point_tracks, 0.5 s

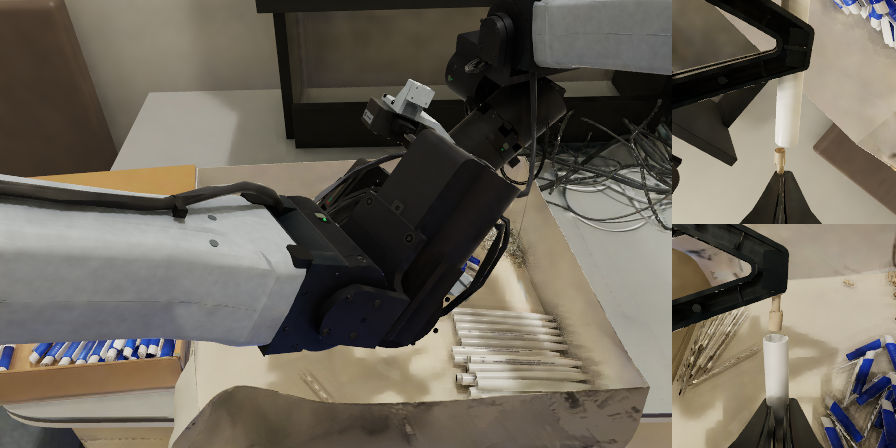R 50 2 555, -74 66 14, -22 -44 87, 8. L 3 -23 518, -18 -39 90, -63 75 20, 1. Camera 492, -3 -74 -67
0: (483.9, 142.5, 0.537)
1: (391.9, 232.8, 0.543)
2: (383.1, 219.9, 0.567)
10: (370.8, 256.7, 0.410)
11: (332.4, 207.0, 0.520)
12: (347.3, 189.3, 0.516)

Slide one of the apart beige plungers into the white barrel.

0: (482.8, 142.1, 0.537)
1: (386.9, 227.7, 0.542)
2: (380.8, 218.9, 0.560)
10: (369.7, 258.6, 0.410)
11: (332.9, 208.8, 0.521)
12: (347.8, 192.8, 0.517)
